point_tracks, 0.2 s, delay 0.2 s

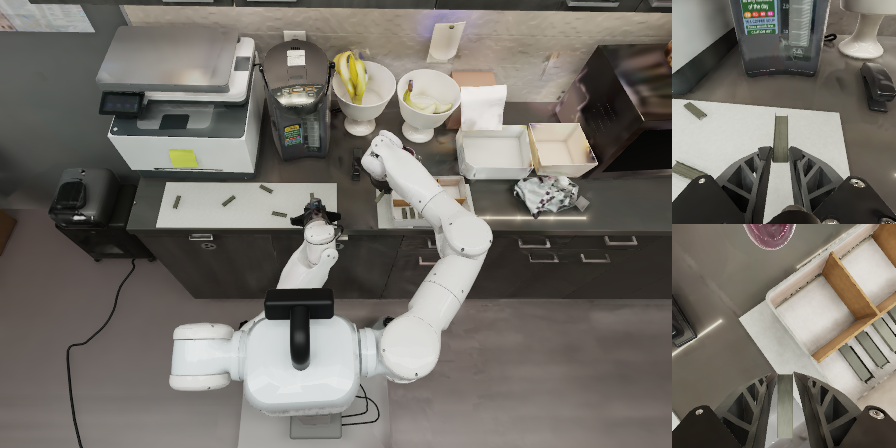R 155 -107 1297, 13 29 95, 82 50 -26, 12. L -72 -56 1268, -12 -47 87, 99 -11 8, 13. Camera 1167, 2 -48 -88
0: (383.0, 176.2, 1.183)
1: (379.6, 188.6, 1.301)
2: (388.0, 193.4, 1.293)
10: (316.4, 224.4, 1.163)
11: (318.5, 205.8, 1.269)
12: (308.1, 206.9, 1.267)

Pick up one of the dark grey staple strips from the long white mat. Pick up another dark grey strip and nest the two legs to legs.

0: (388.6, 176.4, 1.174)
1: (384.9, 188.7, 1.292)
2: (392.3, 192.9, 1.285)
10: (327.6, 225.3, 1.159)
11: (332.9, 206.7, 1.264)
12: (324.1, 206.4, 1.263)
